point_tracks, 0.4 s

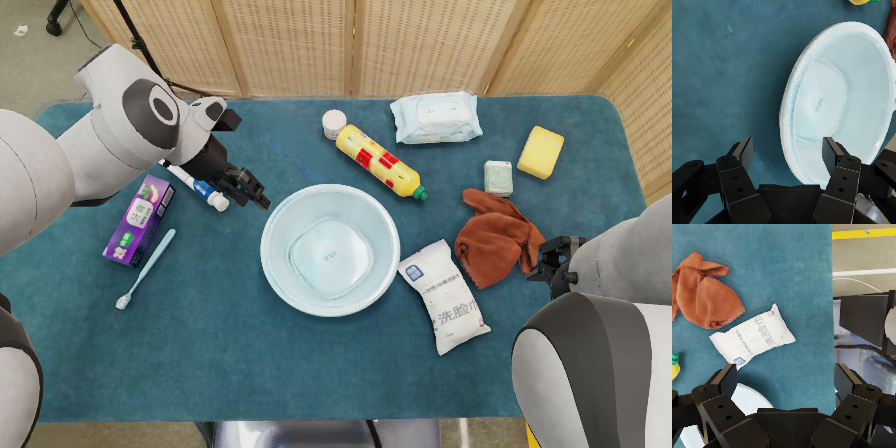R 249 110 514, 1 36 93, -8 93 -36, 85. L -156 -42 780, 50 54 68, 73 15 -66, 62. Camera 837, -1 -37 -93
0: (595.2, 293.6, 0.403)
1: (535.7, 272.5, 0.533)
2: (543.9, 358.8, 0.495)
10: (206.2, 159.7, 0.699)
11: (265.9, 203.7, 0.753)
12: (239.5, 198.7, 0.807)

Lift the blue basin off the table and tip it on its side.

10: (217.7, 169.0, 0.712)
11: (275.6, 211.7, 0.766)
12: (248.9, 206.3, 0.821)
